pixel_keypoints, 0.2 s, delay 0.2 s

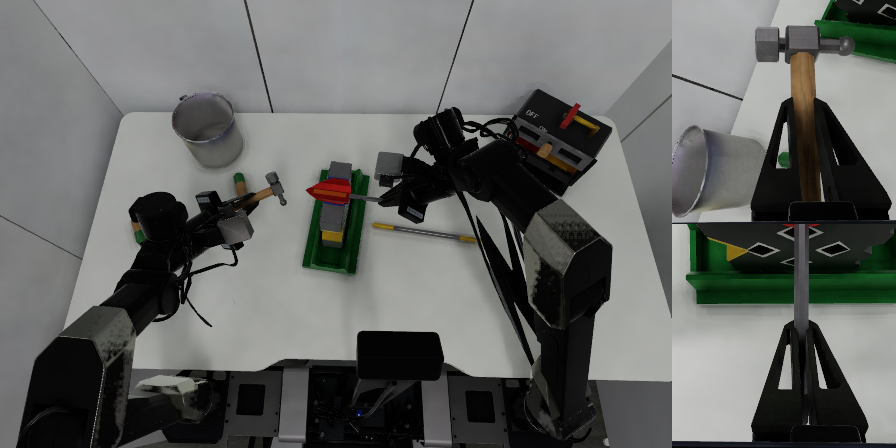R 90 -43 769, -62 21 76, 16 -91 38, 8. L -154 -42 747, 61 -51 60, 35 86 37, 15. Camera 824, -2 -39 -92

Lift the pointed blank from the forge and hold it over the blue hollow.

R599439500547473502549459498 L345532509400484508393471521
